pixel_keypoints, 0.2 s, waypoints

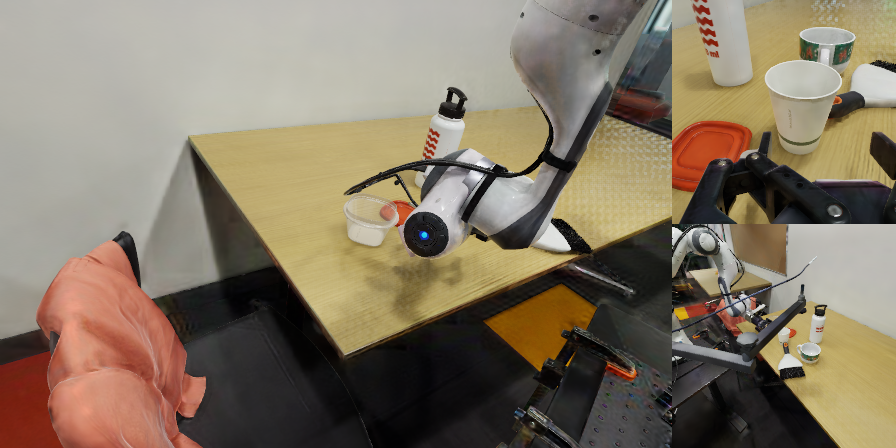R 278 -14 912, 43 -9 90, 84 39 -37, 88. Camera 541, 14 -82 -55

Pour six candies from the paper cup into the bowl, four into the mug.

R614494504599475504647502505
